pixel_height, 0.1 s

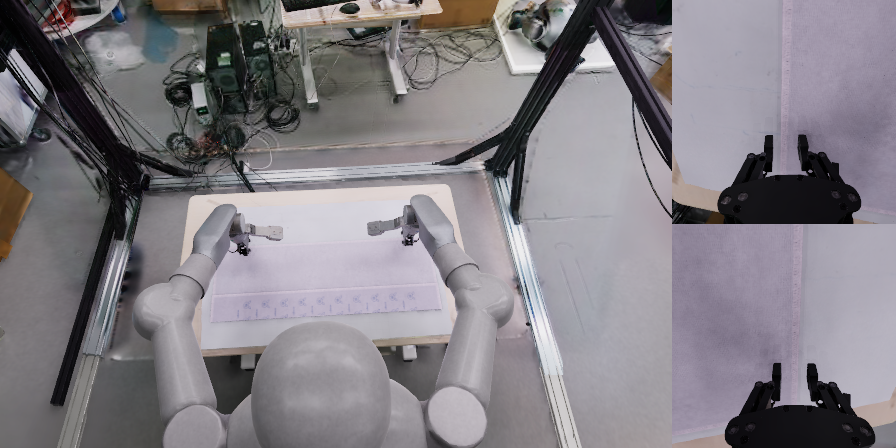R 237 1257 641, -1 98 22, -5 -22 97, 25. L -304 1259 611, 0 98 22, 6 22 -97, 25. Camera 1293, 0 88 48, 100 0 0

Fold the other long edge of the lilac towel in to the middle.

R405236035501500499501 L248244031500500501501
